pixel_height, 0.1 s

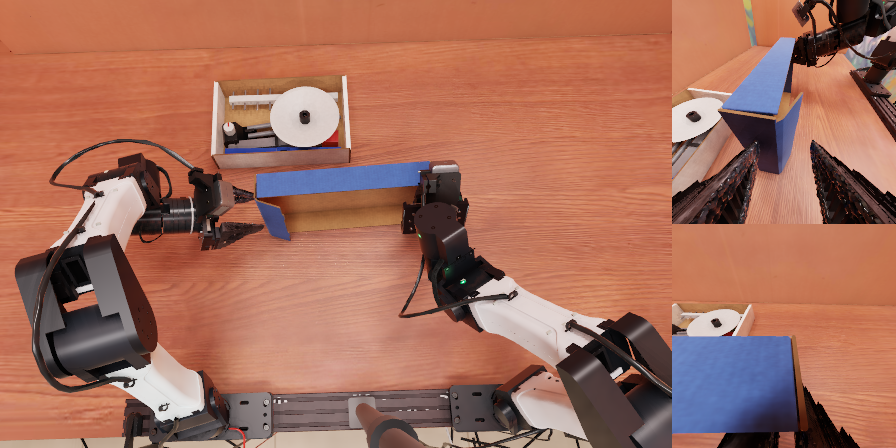R 145 751 334, -4 37 93, 100 -2 6, 8. L -149 745 276, 92 36 17, 20 -4 -98, 52. Camera 885, -1 95 33, 100 1 0

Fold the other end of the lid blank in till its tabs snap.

R426184127498499497492 L256212138506476499499
